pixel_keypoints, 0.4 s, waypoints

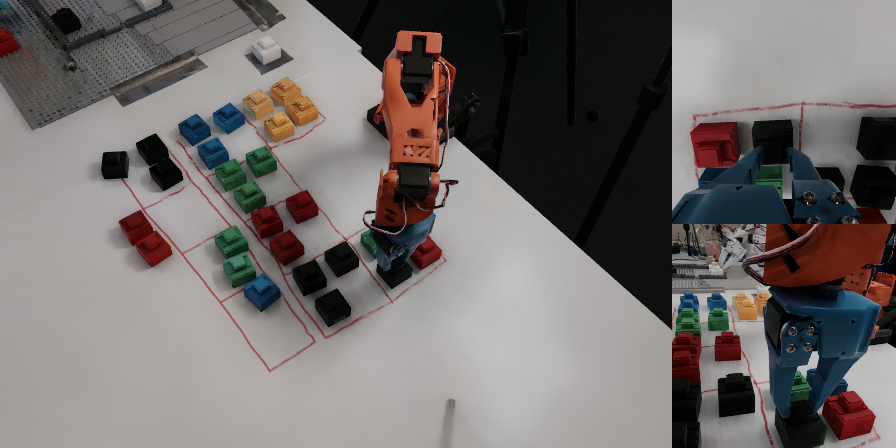R 68 49 946, -4 60 80, -83 43 -36, 15. Camera 838, 1 -57 -82

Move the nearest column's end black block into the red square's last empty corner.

R567470501573546504541574499
